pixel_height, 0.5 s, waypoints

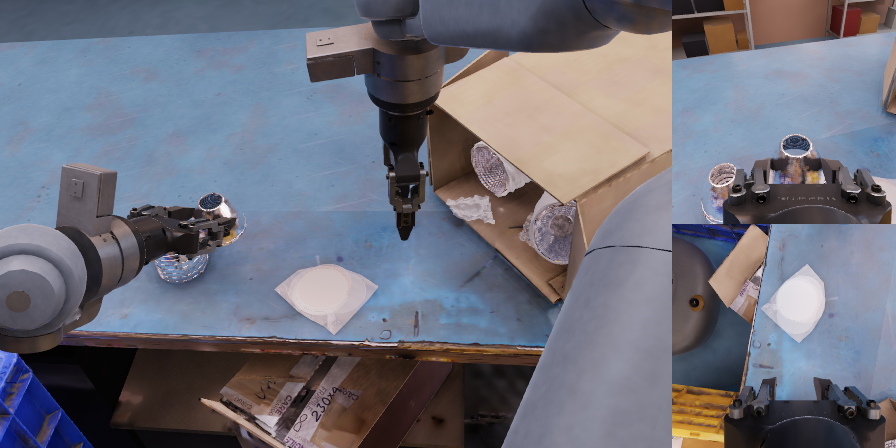R -1 584 562, -7 100 0, -4 0 100, 41. L -234 599 611, 31 57 76, 92 2 -39, 55. Camera 719, -10 72 69, 99 13 0

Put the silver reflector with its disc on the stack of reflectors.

R402220136500500500499 L156211111500499497490
